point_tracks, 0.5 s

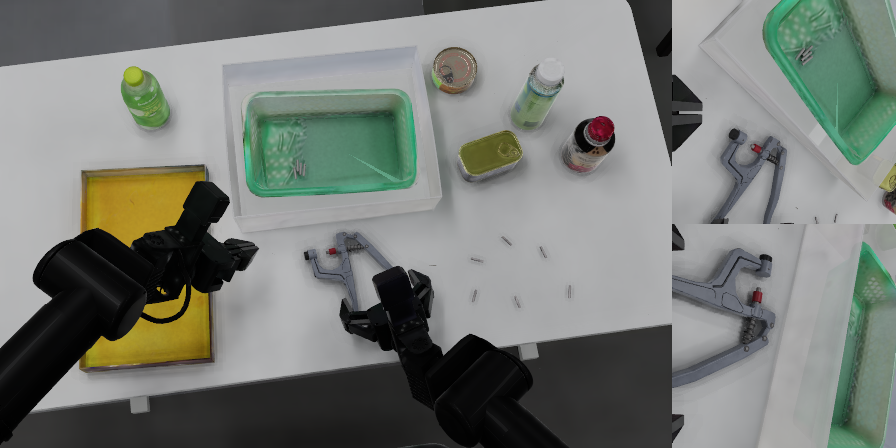R 63 97 1368, -31 -50 81, 91 -39 11, 107. L -136 44 1309, 57 -8 82, 69 59 -42, 3. Camera 1368, 0 -27 -96
0: (403.6, 329.7, 1.271)
1: (339.3, 300.8, 1.361)
2: (411.5, 269.2, 1.375)
10: (190.8, 262.1, 1.211)
11: (251.4, 257.5, 1.304)
12: (241.7, 248.4, 1.314)

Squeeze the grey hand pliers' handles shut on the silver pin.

0: (399.9, 323.7, 1.276)
1: (336.6, 294.5, 1.367)
2: (409.0, 264.1, 1.380)
10: (228.9, 263.5, 1.240)
11: (293.7, 252.5, 1.319)
12: (285.7, 244.7, 1.329)
